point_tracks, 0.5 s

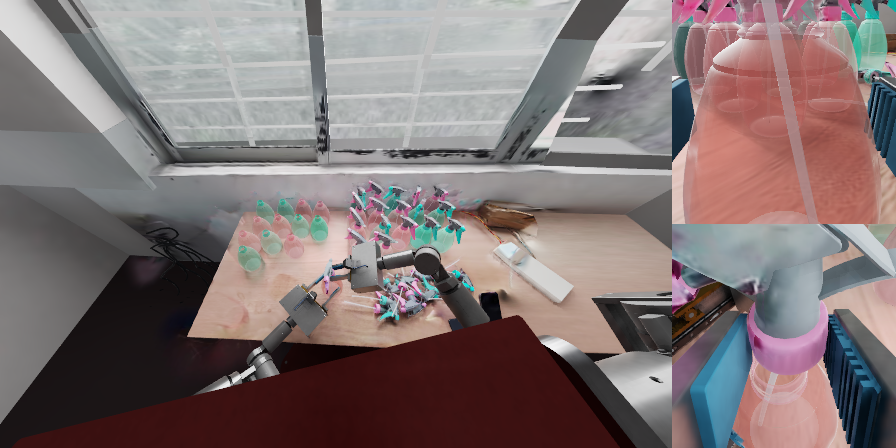R -9 166 634, -84 29 46, 7 -78 62, 30. L -23 213 675, 69 -57 44, 72 54 -42, 67. Base. Head -11 51. Camera 754, 0 -62 -78
0: (365.8, 266.6, 0.578)
1: (332.7, 280.2, 0.618)
2: (333.9, 266.4, 0.649)
10: (304.0, 309.3, 0.622)
11: (338.4, 291.9, 0.656)
12: (321.3, 275.4, 0.693)
base: (0.000, 0.000, 0.000)
head: (-0.199, 0.898)

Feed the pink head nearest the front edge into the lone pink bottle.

0: (366.8, 267.3, 0.578)
1: (333.7, 279.8, 0.620)
2: (334.7, 267.7, 0.647)
10: (304.0, 309.2, 0.622)
11: (337.7, 291.2, 0.658)
12: (321.9, 276.0, 0.692)
head: (-0.197, 0.897)
